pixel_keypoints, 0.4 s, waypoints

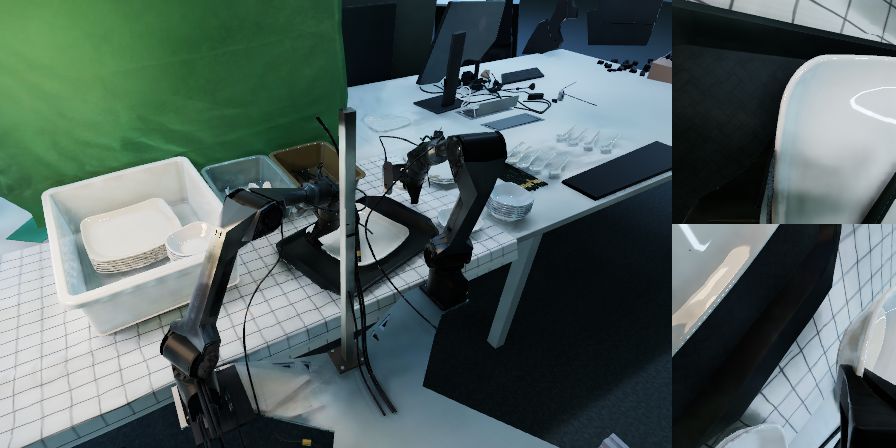R 215 -109 1284, 0 26 97, -1 -97 26, 3. L -18 27 1217, 0 45 89, 69 -65 32, 100. Camera 772, 0 -81 -59

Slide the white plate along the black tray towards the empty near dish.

R579423500572449501572442499 L510480513525484510496525521
